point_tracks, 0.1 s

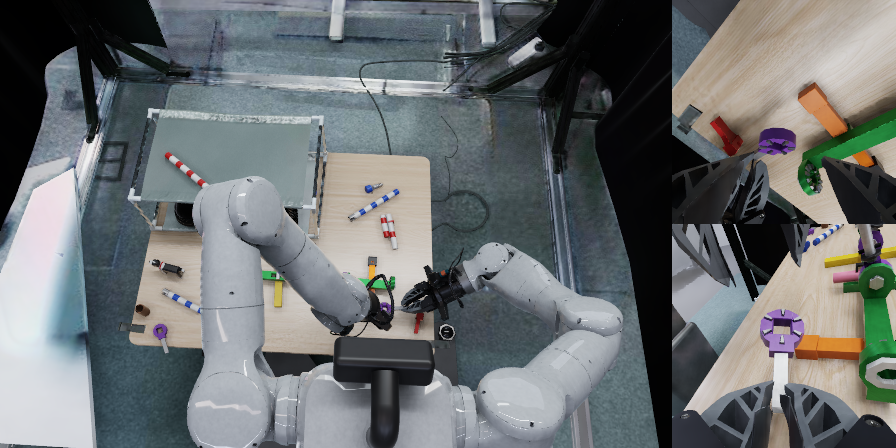R 180 212 1268, -83 45 32, -19 -78 60, 10. L 100 203 1205, 36 19 91, -69 -60 40, 54. Camera 1304, 0 -38 -92
0: (448.7, 287.8, 1.229)
1: (407.8, 312.0, 1.259)
2: (404.7, 301.8, 1.276)
10: (361.8, 305.1, 1.095)
11: (366.1, 297.2, 1.220)
12: (388.0, 317.6, 1.191)

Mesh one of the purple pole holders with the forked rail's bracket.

0: (448.6, 287.9, 1.229)
1: (407.2, 310.4, 1.262)
2: (405.1, 303.5, 1.274)
10: (363.4, 303.6, 1.097)
11: (368.4, 296.3, 1.221)
12: (389.5, 317.5, 1.191)
